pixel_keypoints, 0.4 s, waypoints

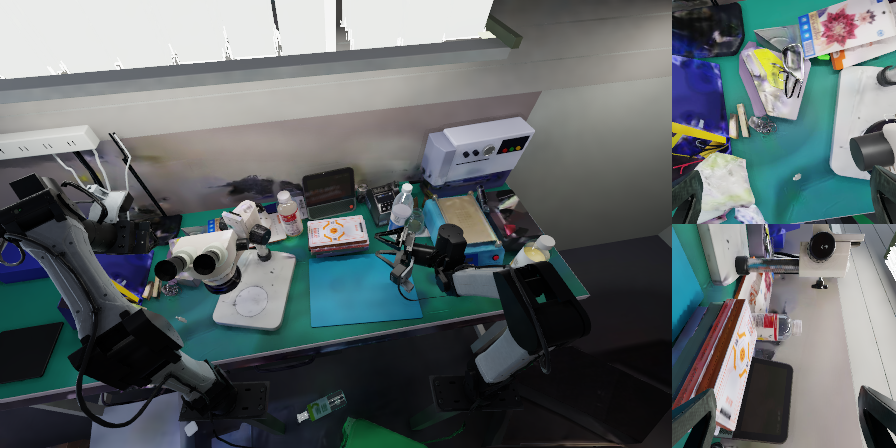R 122 61 829, -93 -18 31, -14 -61 -78, 85. L -459 40 678, -2 16 99, 100 -3 2, 98. Camera 862, -2 -62 -78

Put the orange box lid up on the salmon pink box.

done
